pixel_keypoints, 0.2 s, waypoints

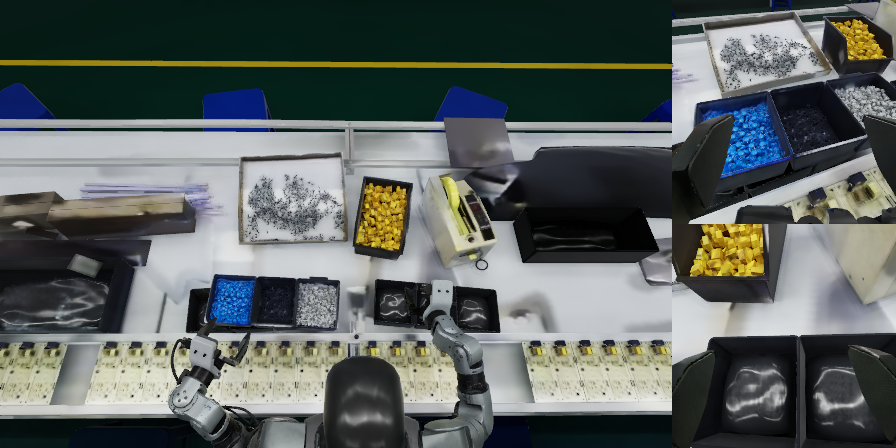R 226 176 1019, -11 -44 89, 98 10 18, 82. L -238 237 887, 35 -66 66, 93 31 -19, 82. Camera 1131, 1 -47 -88

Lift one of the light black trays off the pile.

R595647505564605514601611506
